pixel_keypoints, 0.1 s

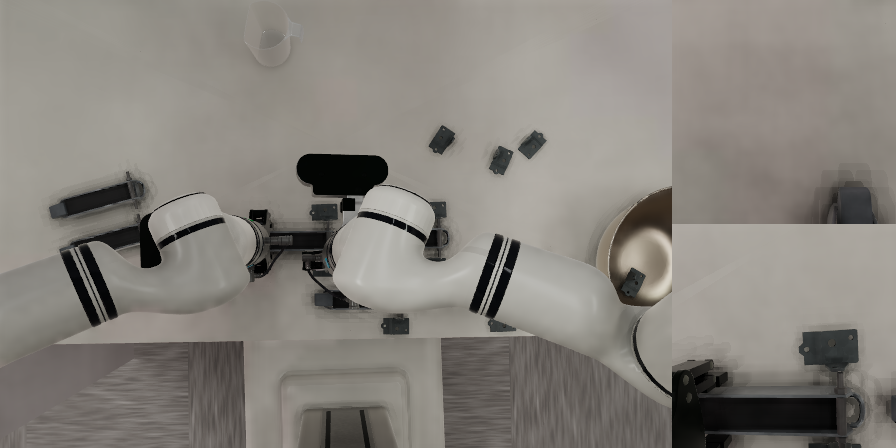R -8 57 672, -15 14 98, 99 0 15, 30. L -105 26 699, 3 3 100, -1 -100 3, 43. Camera 720, 0 -3 -100

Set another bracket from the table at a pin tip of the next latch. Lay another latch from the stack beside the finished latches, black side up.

R533524462498531471536538469 L413527492430493494430561493
